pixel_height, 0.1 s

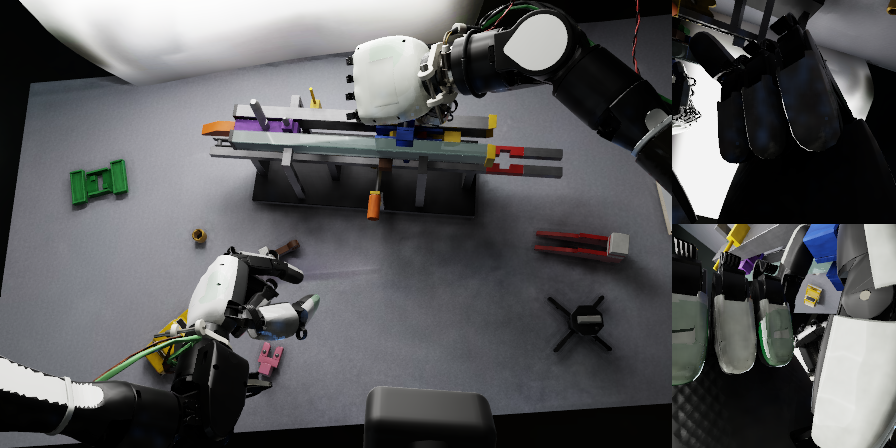R 18 678 349, -1 93 -37, 99 -4 -13, 20, tips 48 96 68, 50 51 73, 23 76 8, 36 74 -7, 49 74 -22. L -117 707 130, 86 24 46, -52 32 80, 26, tips 27 -105 64, 26 -53 66, 13 -81 2, 28 -79 -10, 44 -78 -23. Camera 852, -10 95 29, 99 11 0

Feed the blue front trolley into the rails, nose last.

R385114174498500500480t500500500i500500500m500500500 L304289145500500500505t500501500i500500500r500500500
